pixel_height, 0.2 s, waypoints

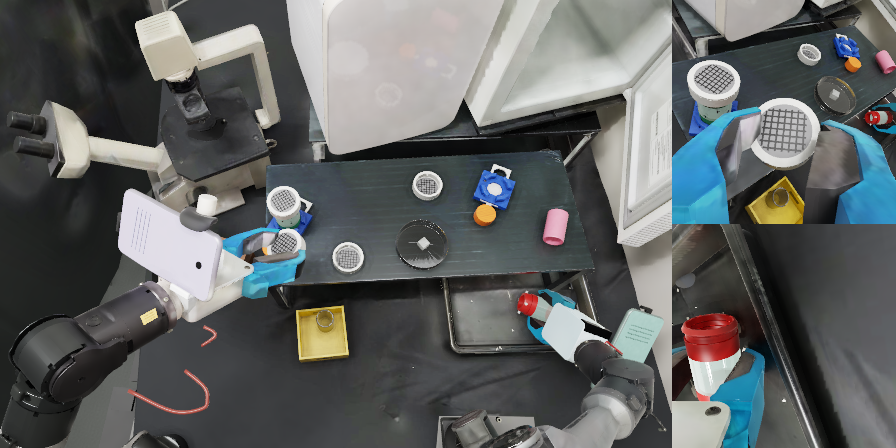R 409 882 195, 9 87 49, -32 49 -81, 44. L -79 603 225, 60 55 59, 80 -32 -51, 41. Camera 910, 0 92 40, 100 0 0

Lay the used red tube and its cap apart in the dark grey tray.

R543309030500501499456 L284247307500500500459
